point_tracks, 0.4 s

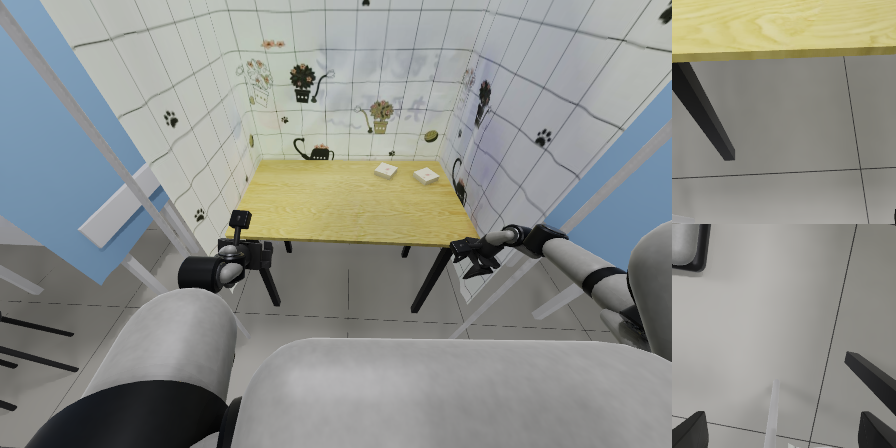R 395 140 744, -34 69 65, -14 -72 68, 57. L -225 69 662, 8 -8 99, 99 7 -8, 89. Base. Camera 706, 0 -69 -72
0: (490.7, 244.5, 0.666)
1: (468.2, 279.3, 0.718)
2: (455.8, 258.6, 0.770)
10: (233.1, 258.2, 0.543)
11: (274.3, 250.2, 0.658)
12: (236.5, 247.2, 0.666)
base: (0.000, 0.000, 0.000)

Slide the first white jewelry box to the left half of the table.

0: (490.7, 244.5, 0.666)
1: (468.3, 279.5, 0.717)
2: (455.6, 258.3, 0.771)
10: (233.1, 258.3, 0.543)
11: (274.3, 250.2, 0.658)
12: (236.6, 247.2, 0.667)
base: (0.019, 0.003, 0.000)
